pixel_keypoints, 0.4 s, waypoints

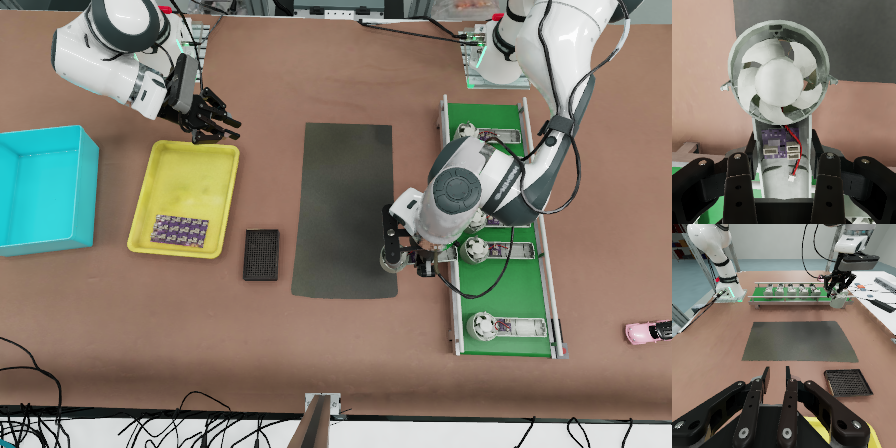R -234 -217 919, 74 24 62, -3 95 -32, 29. L 187 72 910, 2 34 94, -3 -94 34, 43. Camera 1039, 1 -32 -95

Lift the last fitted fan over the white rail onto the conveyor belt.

R349328501400344501398376499 L660554472638565469639581484
